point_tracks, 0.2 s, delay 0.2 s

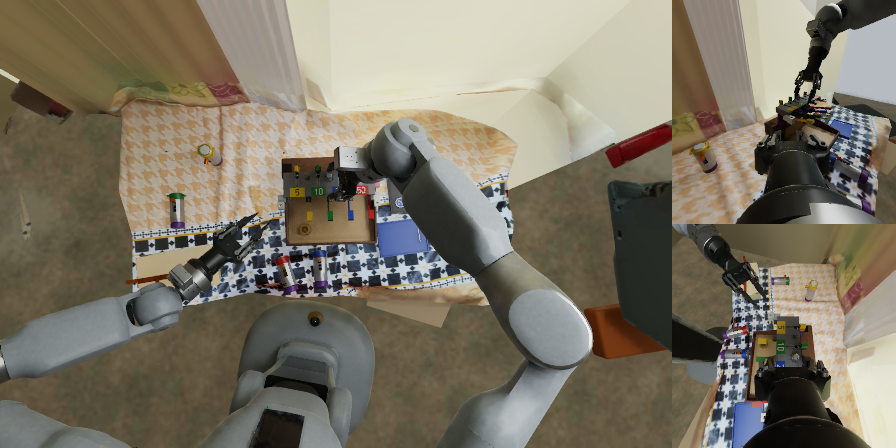R -18 -99 912, -44 9 89, -3 -100 8, 60. L -186 -9 918, 66 -63 41, 71 70 -7, 36. Camera 1082, 0 -11 -99
0: (352.3, 173.0, 0.805)
1: (329.3, 199.7, 0.909)
2: (328.2, 167.3, 0.915)
10: (222.0, 252.8, 0.869)
11: (268.4, 228.5, 0.916)
12: (252.4, 212.6, 0.920)

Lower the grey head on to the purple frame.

0: (352.6, 173.7, 0.808)
1: (329.4, 203.4, 0.910)
2: (328.2, 164.8, 0.918)
10: (222.1, 252.9, 0.869)
11: (268.5, 228.7, 0.916)
12: (252.3, 212.6, 0.921)
